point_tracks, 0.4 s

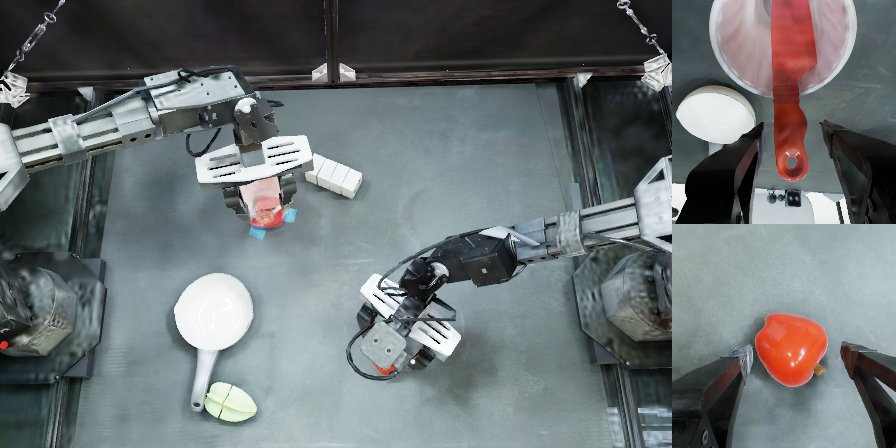R 77 189 904, -29 66 69, -78 -58 23, 67. L -102 -17 864, 5 55 83, 97 -22 9, 44. Camera 948, -1 -34 -94
0: (417.4, 304.0, 0.821)
1: (410.2, 367.3, 0.894)
2: (364.2, 331.1, 0.914)
10: (252.2, 158.4, 0.764)
11: (287.5, 207.0, 0.867)
12: (243.8, 216.9, 0.861)

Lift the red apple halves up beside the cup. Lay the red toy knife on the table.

0: (416.8, 307.6, 0.823)
1: (410.7, 370.9, 0.896)
2: (364.5, 335.1, 0.916)
10: (254.8, 165.4, 0.772)
11: (287.3, 214.0, 0.875)
12: (243.7, 222.6, 0.868)
